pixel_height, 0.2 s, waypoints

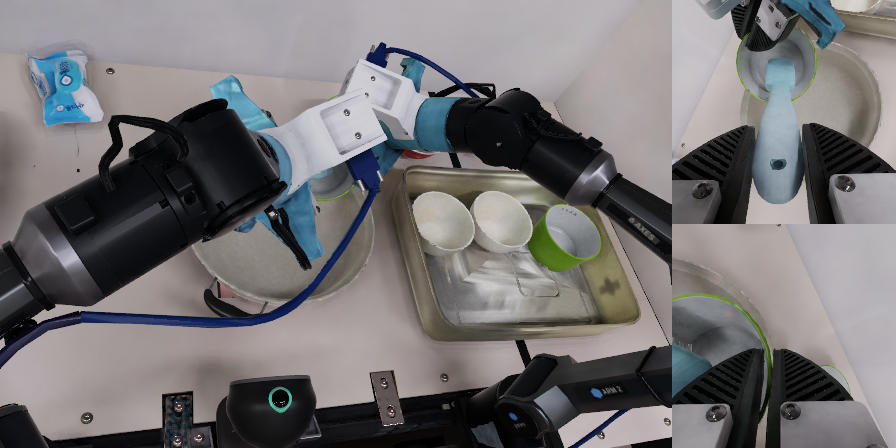R 162 515 501, -50 70 51, 24 -46 86, 6. L 85 440 346, 32 72 61, 58 36 -73, 30. Camera 734, 25 80 54, 95 -30 0

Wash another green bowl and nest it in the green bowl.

R335122218500500501494 L287171277500499500470
